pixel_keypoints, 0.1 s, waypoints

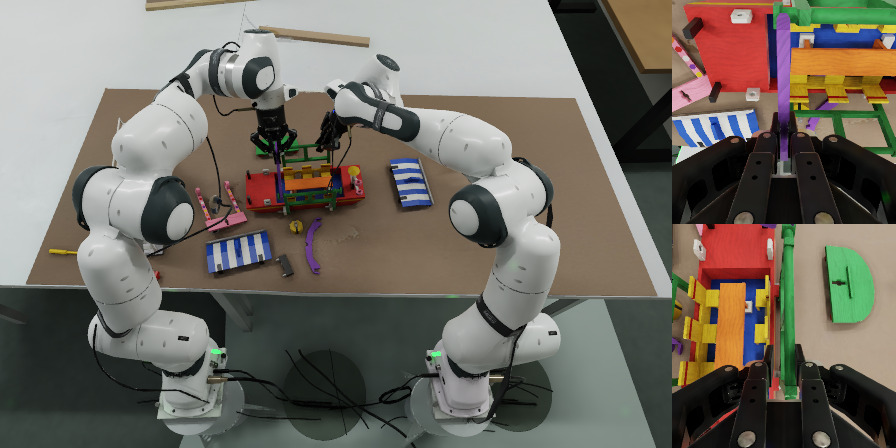R -49 -239 1235, -51 45 73, -11 -88 46, 22. L -169 -187 1160, 3 76 65, 99 -11 8, 8. Camera 1126, 2 -46 -89

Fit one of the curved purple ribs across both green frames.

R505347500485390502484378498 L436344505446402503439402504
